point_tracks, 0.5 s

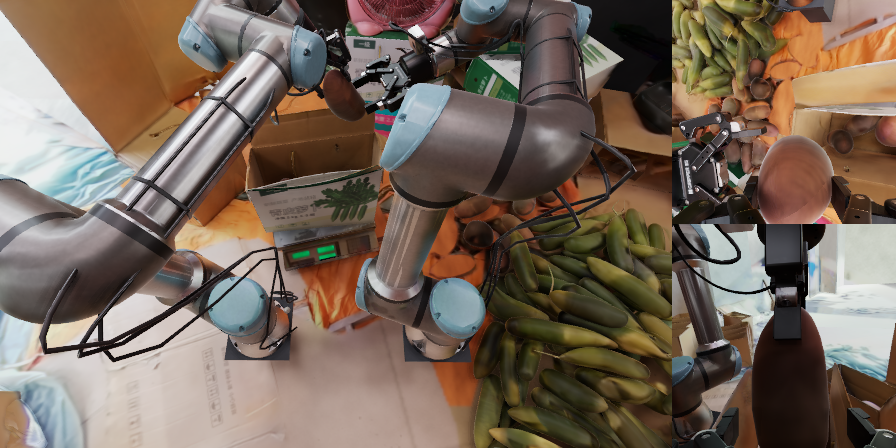R 52 -288 812, -90 42 14, -29 -80 52, 87. L -4 -299 765, 51 34 79, -84 38 38, 63. Camera 1128, -2 -47 -88
0: (407.7, 72.7, 0.795)
1: (366.8, 112.9, 0.784)
2: (351.6, 83.8, 0.840)
10: (301.5, 43.6, 0.670)
11: (318.4, 94.8, 0.780)
12: (350.8, 74.4, 0.749)

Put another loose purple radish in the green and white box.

0: (438.8, 48.7, 0.765)
1: (396.9, 90.2, 0.755)
2: (379.0, 61.4, 0.810)
10: (298.1, 18.7, 0.628)
11: (324.6, 71.1, 0.731)
12: (342.3, 59.5, 0.714)
